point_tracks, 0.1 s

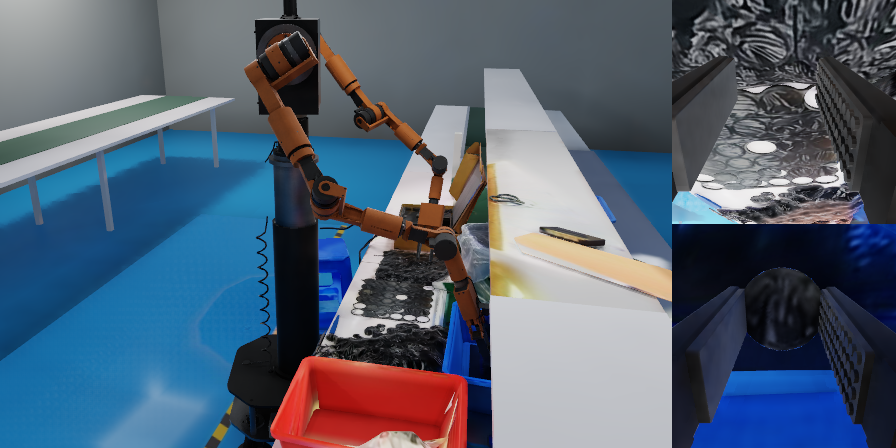R 389 321 1545, 37 89 26, -26 37 -89, 34. L 316 115 2112, -19 97 -13, 92 13 -36, 37. Base. Camera 909, 0 -94 -34
0: (470.6, 307.7, 1.514)
1: (485.4, 341.4, 1.569)
2: (484.7, 352.8, 1.521)
10: (430.0, 223.5, 2.128)
11: (432.4, 257.4, 2.101)
12: (416.7, 255.1, 2.122)
base: (0.000, 0.000, 0.000)

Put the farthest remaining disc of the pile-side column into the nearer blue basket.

0: (472.1, 317.8, 1.525)
1: (486.2, 351.7, 1.578)
2: (485.7, 362.4, 1.532)
10: (430.0, 223.5, 2.128)
11: (432.5, 257.4, 2.101)
12: (416.6, 255.0, 2.122)
